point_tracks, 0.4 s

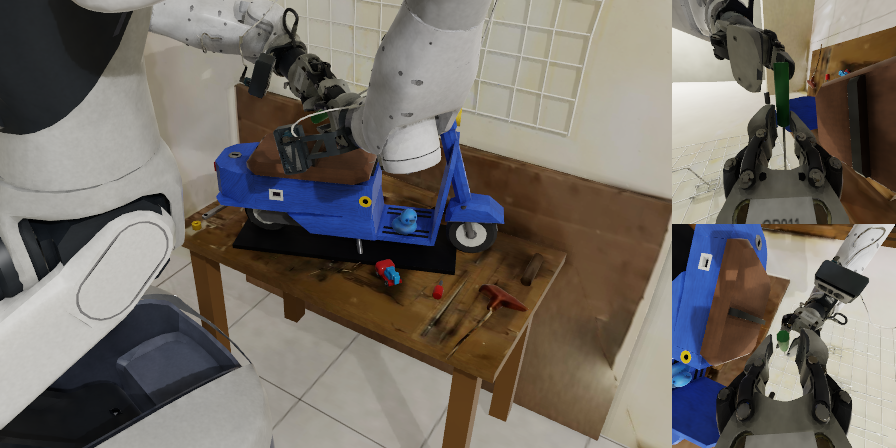R -25 -174 986, -47 -21 85, -24 -90 -36, 32. L 1 -196 1031, 56 67 -48, -31 71 64, 17. Camera 684, 0 -84 -55
0: (358.2, 120.9, 0.883)
1: (324.5, 131.2, 0.995)
2: (316.6, 100.2, 0.976)
10: (298.9, 68.3, 1.089)
11: (333.6, 116.6, 1.043)
12: (340.2, 98.7, 1.020)

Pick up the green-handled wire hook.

0: (351.4, 133.2, 0.866)
1: (318.9, 135.6, 0.978)
2: (318.5, 102.5, 0.960)
10: (294.5, 59.5, 1.081)
11: (331.2, 110.0, 1.047)
12: (337.2, 100.4, 1.034)
